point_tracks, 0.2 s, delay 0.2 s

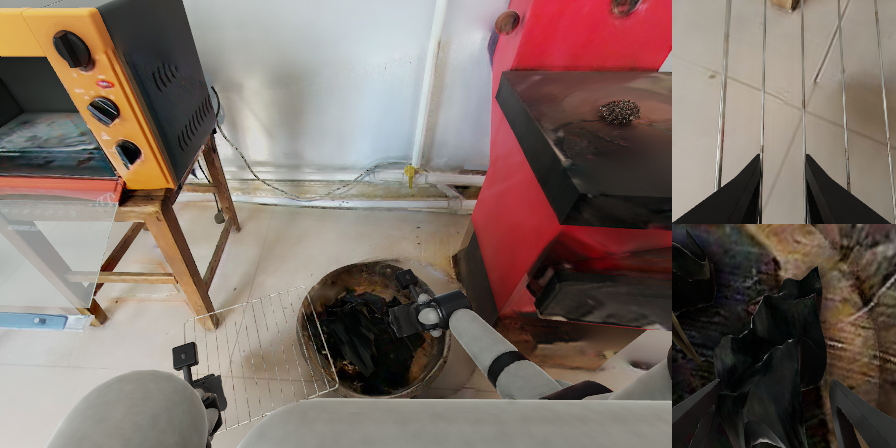R 174 244 855, -24 34 91, 93 -20 32, 65. L -283 353 717, -19 17 97, 94 -24 23, 26. Base. Camera 865, -1 -71 -70
0: (426.0, 314.0, 0.746)
1: (389.0, 323.5, 0.841)
2: (417.4, 313.9, 0.868)
10: (192.3, 407.9, 0.601)
11: (215.8, 383.5, 0.723)
12: (193.9, 391.1, 0.712)
base: (0.000, 0.000, 0.000)

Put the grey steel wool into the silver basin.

0: (426.2, 312.0, 0.747)
1: (389.1, 321.4, 0.842)
2: (417.7, 311.5, 0.870)
10: (192.4, 408.0, 0.601)
11: (209.8, 385.8, 0.720)
12: (200.2, 389.1, 0.715)
